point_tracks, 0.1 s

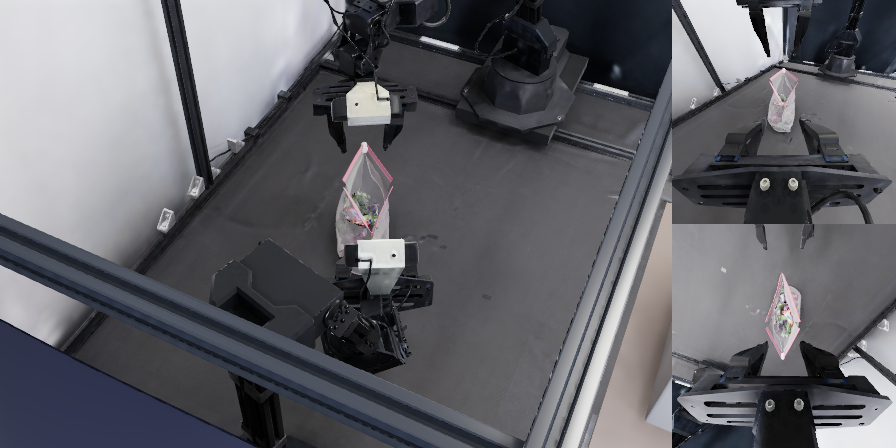R 44 -120 1152, 2 73 69, -100 4 -1, 55. L 53 46 1095, -3 -54 84, 100 -3 1, 55. Camera 982, -1 -67 -74
0: (365.1, 77.4, 1.070)
1: (389.4, 144.2, 1.153)
2: (340.3, 146.2, 1.152)
10: (379.2, 308.8, 0.994)
11: (398.8, 255.3, 1.096)
12: (347.0, 256.9, 1.095)

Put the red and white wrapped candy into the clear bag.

done
